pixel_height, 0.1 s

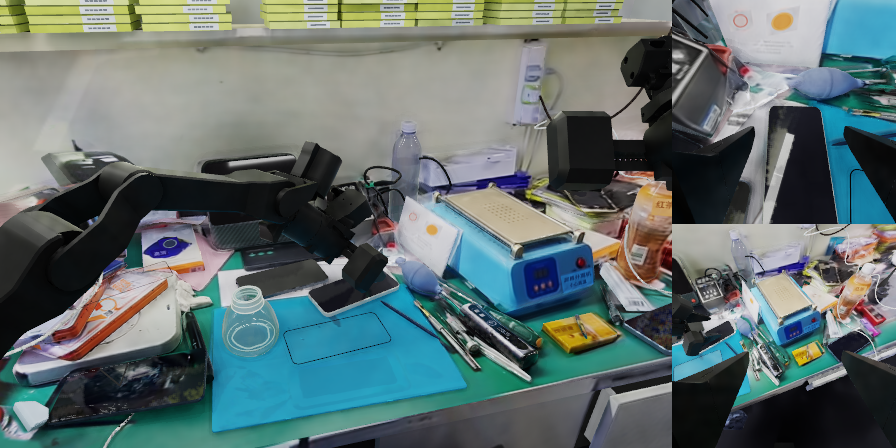R 276 160 393, 9 65 76, 99 -2 -11, 86. L 45 397 617, 61 69 39, 53 1 -85, 83. Camera 453, 0 46 89, 100 0 0

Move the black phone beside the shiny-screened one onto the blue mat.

R626182293500500500501 L365265054500500500501
